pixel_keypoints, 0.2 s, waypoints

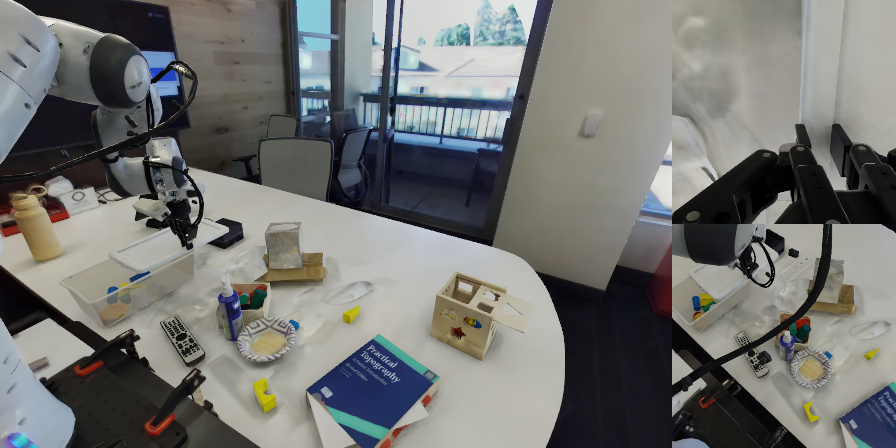R -486 68 1065, 1 89 45, -83 -24 50, 21. Camera 669, 0 -90 -43

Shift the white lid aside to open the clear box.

R345480505354531508351529498
